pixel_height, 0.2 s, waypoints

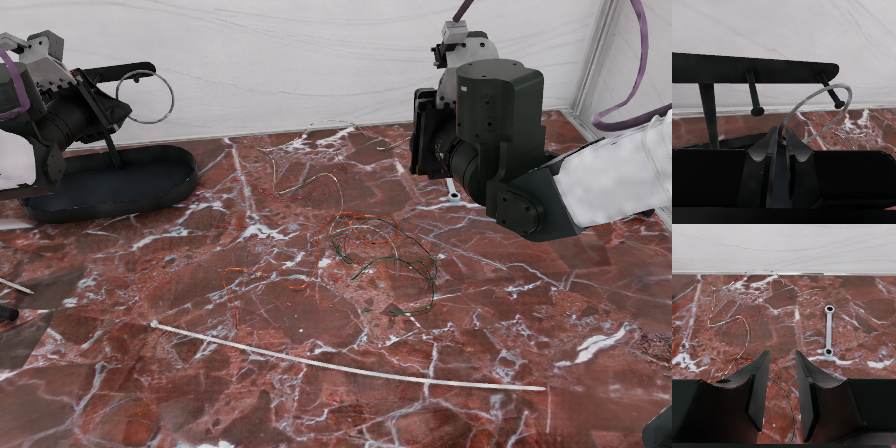R 105 345 552, -18 17 97, 98 4 17, 26. L -362 371 721, 20 2 98, 94 -30 -19, 6. Camera 522, -2 66 75, 100 4 0

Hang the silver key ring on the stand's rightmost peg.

R426140176500500500501 L119108149499499500494
